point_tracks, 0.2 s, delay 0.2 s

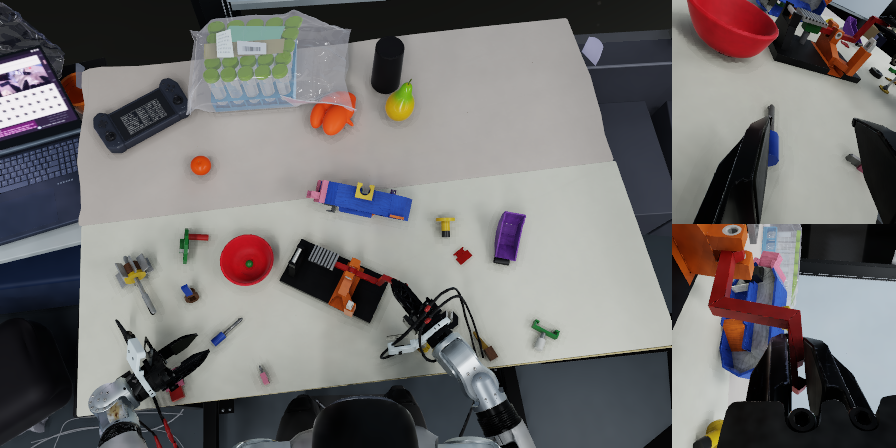R 109 112 932, -59 -72 37, -10 -39 -92, 8. L -254 224 933, 77 -51 37, 61 43 -67, 44. Camera 1021, -1 -36 -93
0: (439.0, 337.2, 0.889)
1: (395.5, 286.9, 0.945)
2: (395.6, 282.7, 0.920)
10: (137.3, 387.1, 0.888)
11: (205.0, 356.3, 0.912)
12: (190.3, 335.8, 0.954)

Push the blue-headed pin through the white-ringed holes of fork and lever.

0: (438.9, 337.2, 0.889)
1: (395.4, 286.4, 0.942)
2: (395.5, 283.4, 0.923)
10: (140.5, 389.5, 0.877)
11: (208.3, 363.1, 0.947)
12: (187.1, 338.1, 0.965)
